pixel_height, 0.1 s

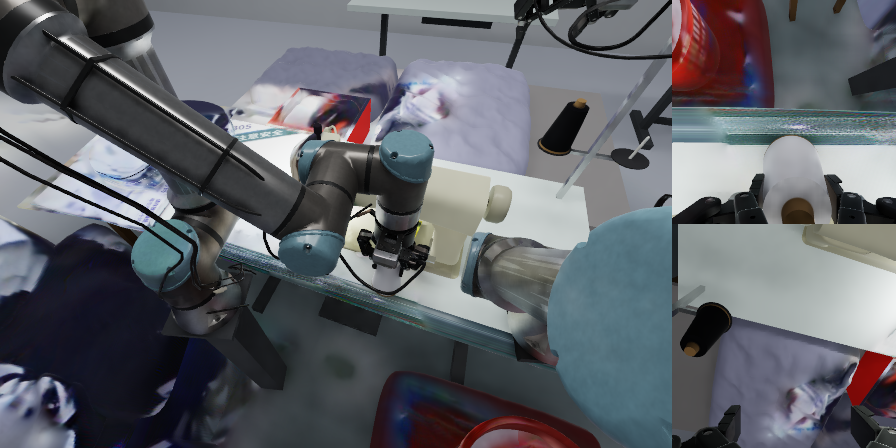R 360 234 605, 4 87 49, -100 0 9, 88. L 86 585 344, 0 100 0, -93 0 36, 52. Camera 664, -4 78 62, 100 5 0

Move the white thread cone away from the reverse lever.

L389265088500500500459
